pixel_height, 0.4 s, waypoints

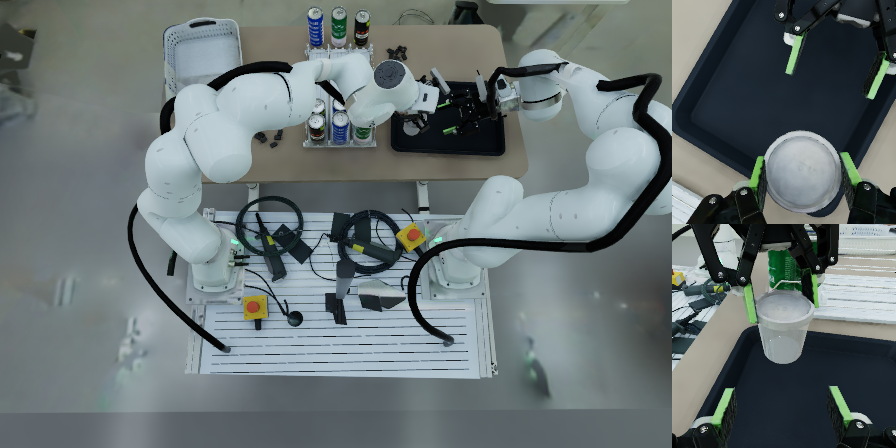R 340 1080 615, -90 42 -13, -14 0 99, 78. L 251 1046 606, 37 91 20, 49 0 -87, 67. Camera 1151, 0 97 24, 100 0 0

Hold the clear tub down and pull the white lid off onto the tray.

R441120072500500500501 L415121083501500500459
